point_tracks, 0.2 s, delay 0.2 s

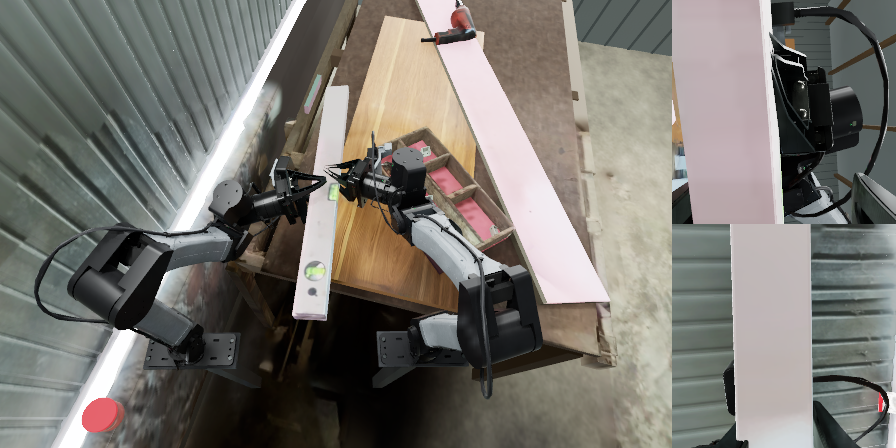R -11 -112 780, -88 -32 35, 14 52 84, 23. L -28 -70 741, 97 -26 -2, -14 -48 -86, 67. Camera 922, 2 -48 -87
0: (381.1, 188.8, 0.739)
1: (329.3, 166.7, 0.762)
2: (332.3, 179.3, 0.798)
10: (267.6, 205.5, 0.743)
11: (318.8, 178.4, 0.704)
12: (326.1, 201.9, 0.779)

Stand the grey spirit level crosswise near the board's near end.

0: (381.7, 189.3, 0.735)
1: (330.2, 170.3, 0.766)
2: (331.5, 176.1, 0.783)
10: (260.0, 210.2, 0.748)
11: (310.7, 183.5, 0.710)
12: (318.5, 207.1, 0.785)
